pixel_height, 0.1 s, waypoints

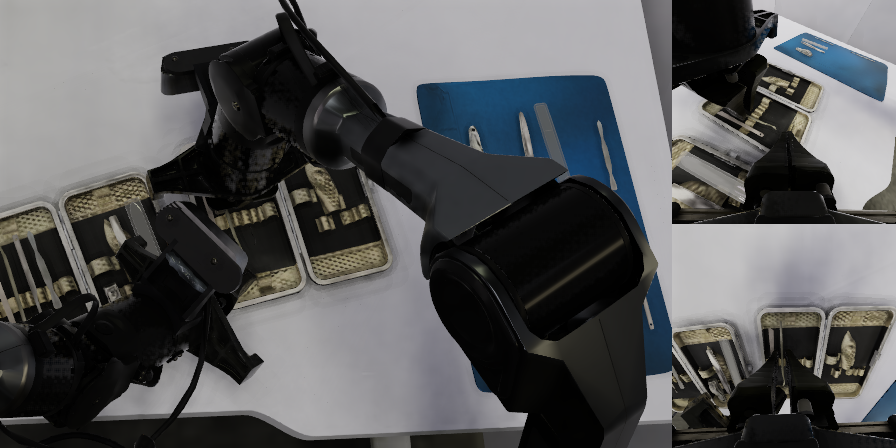R 91 826 324, -1 100 0, 95 1 31, 10. L 105 834 248, 61 62 50, 69 -11 -71, 0. Camera 851, 21 92 34, 97 -22 0

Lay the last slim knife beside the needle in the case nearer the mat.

R241187046500499500499 L235287012498499502500
